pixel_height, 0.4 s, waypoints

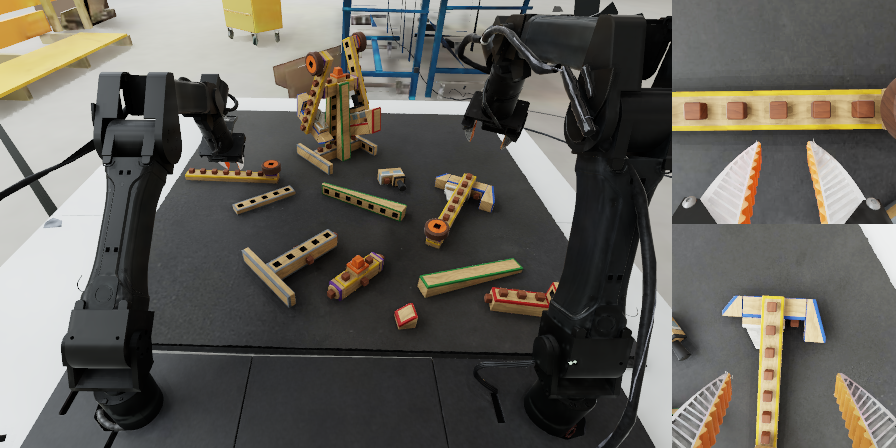R 322 349 698, 19 89 41, 88 4 -47, 63. L -265 488 821, 4 89 46, 100 -1 -7, 28. Camera 557, 0 64 77, 100 -1 0

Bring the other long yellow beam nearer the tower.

R488138208500500500501 L233163069502500501499
